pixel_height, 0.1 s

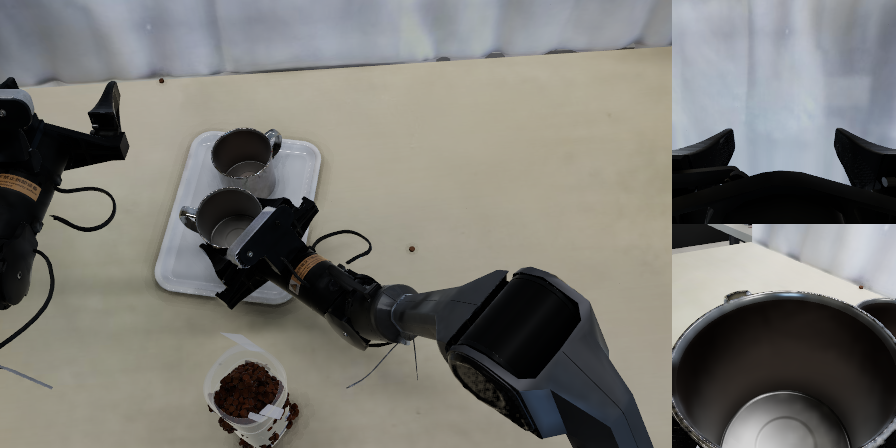R -133 743 397, -72 30 62, 63 -9 77, 79. L -281 530 439, 4 17 98, -100 0 4, 99. Camera 820, 0 88 48, 100 0 0

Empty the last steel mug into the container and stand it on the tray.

R228236048490504504459 L062094289500500500501
